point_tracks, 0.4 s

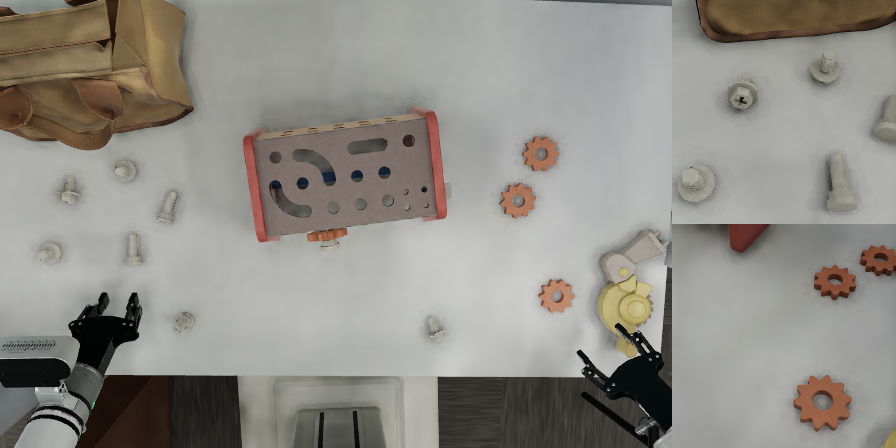R 394 180 813, -34 -56 76, 80 -60 -8, 61. L -317 116 808, 0 -54 84, 100 0 0, 38. Camera 858, 0 13 -99
0: (670.7, 413.7, 0.723)
1: (582.2, 362.9, 0.817)
2: (628.6, 330.6, 0.810)
10: (86.1, 366.3, 0.707)
11: (137.4, 303.7, 0.808)
12: (97.6, 303.5, 0.808)

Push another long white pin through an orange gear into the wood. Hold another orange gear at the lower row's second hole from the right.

0: (663.0, 406.0, 0.732)
1: (575.3, 355.3, 0.822)
2: (621.7, 322.7, 0.815)
10: (90.5, 358.1, 0.715)
11: (140.6, 296.0, 0.815)
12: (100.3, 296.1, 0.815)
